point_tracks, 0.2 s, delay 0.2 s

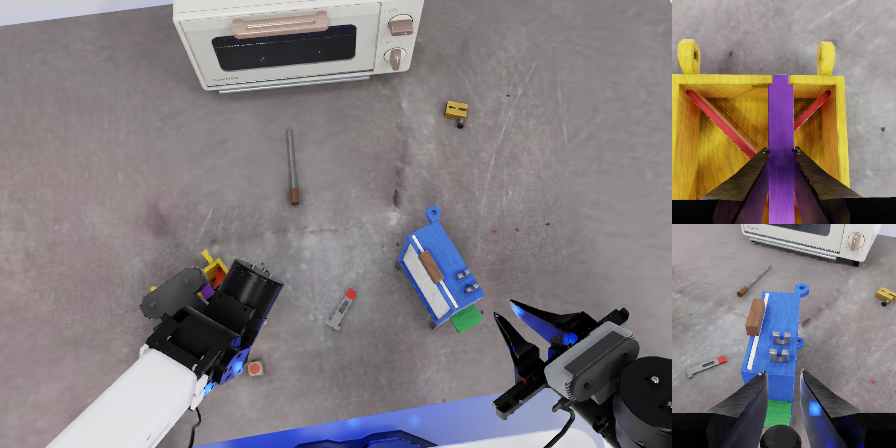R 197 103 572, -48 -52 71, 83 -52 19, 21. L -171 115 715, -28 -9 96, 79 -59 17, 15. Camera 764, 0 -34 -94
0: (599.0, 394.8, 0.487)
1: (495.2, 324.8, 0.568)
2: (522.6, 305.0, 0.576)
10: (220.3, 329.1, 0.600)
11: (225.9, 297.3, 0.718)
12: (205.3, 312.8, 0.712)

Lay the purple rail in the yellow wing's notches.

0: (598.9, 394.6, 0.487)
1: (495.3, 324.6, 0.568)
2: (522.3, 305.1, 0.576)
10: (213.5, 330.2, 0.594)
11: (220.3, 298.9, 0.711)
12: (208.8, 307.7, 0.709)
